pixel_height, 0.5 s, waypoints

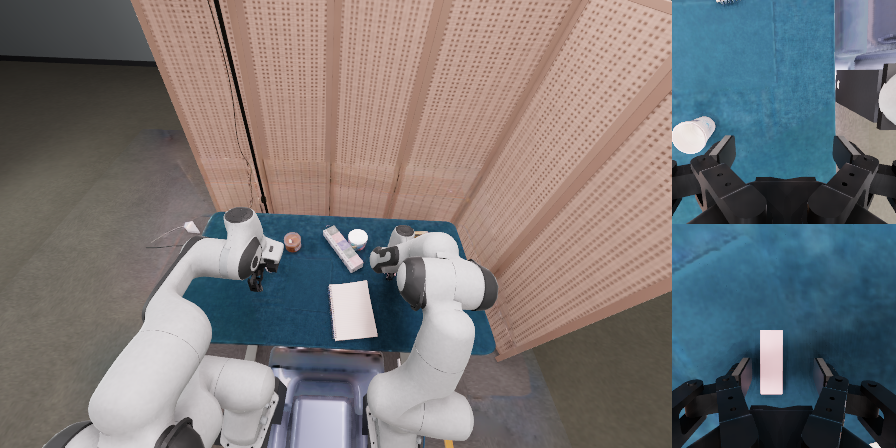R 285 1120 598, 1 100 -1, -22 -1 -97, 53. L -227 835 420, 1 100 -2, -12 -2 -99, 85. Camera 1141, 2 78 62, 100 -3 0

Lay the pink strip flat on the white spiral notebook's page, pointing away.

R389273015501500500496
